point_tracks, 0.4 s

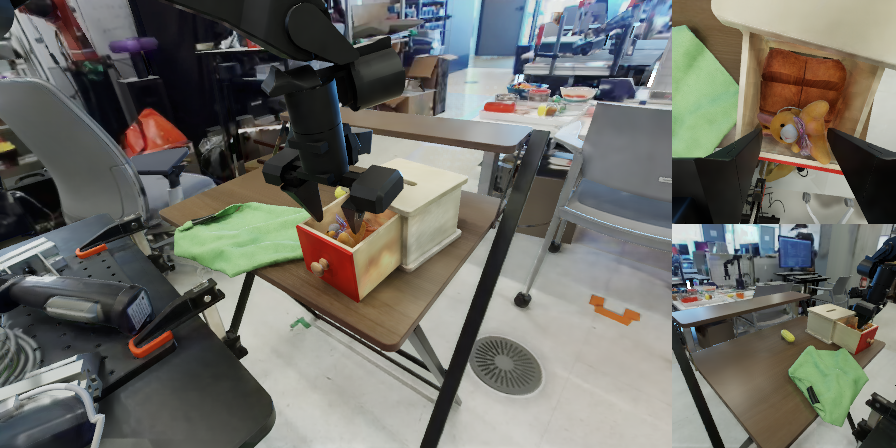R 1 -5 469, 16 76 63, 81 26 -52, 60. Camera 341, -8 -85 -52
0: (320.2, 143.1, 0.393)
1: (314.5, 213.6, 0.490)
2: (360.4, 228.3, 0.448)

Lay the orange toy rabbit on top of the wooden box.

0: (324.3, 160.3, 0.408)
1: (318.3, 225.7, 0.504)
2: (362.7, 240.8, 0.462)
